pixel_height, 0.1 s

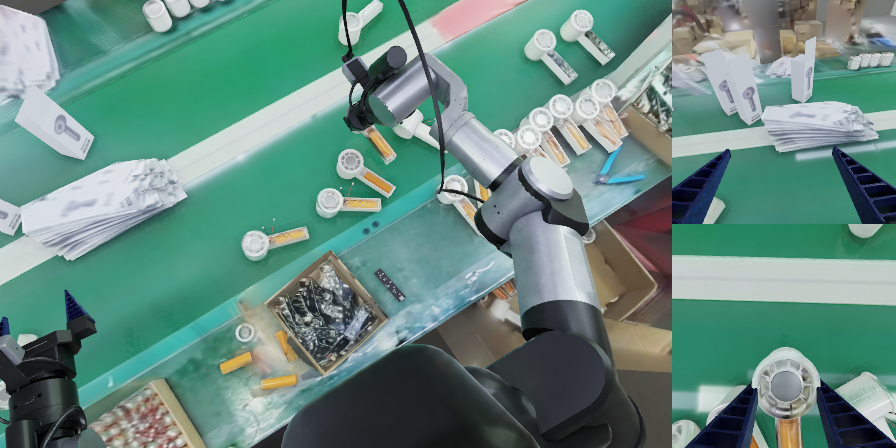R 57 916 506, -27 89 37, 82 1 57, 52. L -513 783 67, -44 28 85, 90 6 44, 103. Camera 1023, 0 96 27, 100 0 0

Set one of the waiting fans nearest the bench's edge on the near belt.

R358119089501498500459 L036308240500500500500
